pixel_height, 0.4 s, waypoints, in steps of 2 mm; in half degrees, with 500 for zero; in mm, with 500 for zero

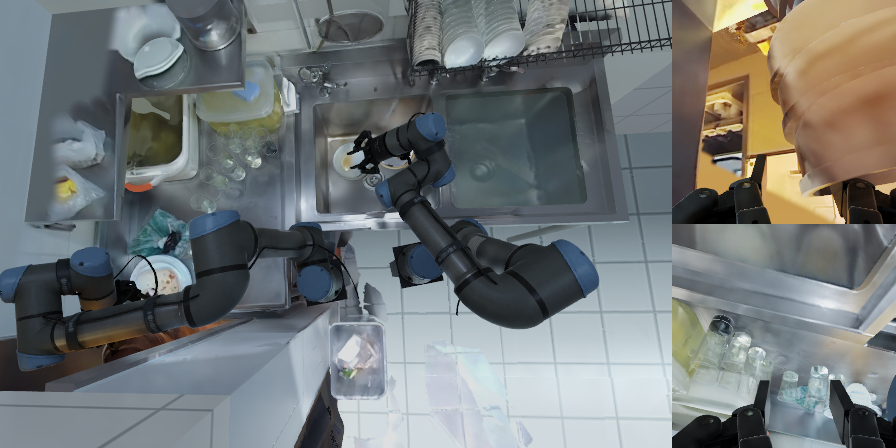R -51 1021 371, -71 70 -2, 20 18 -96, 42. L -726 871 -198, -29 59 -75, 92 -4 -38, 44. Camera 1660, -10 98 15, 99 10 0

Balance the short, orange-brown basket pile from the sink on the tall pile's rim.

R353160320500500500501 L093348421500500500499
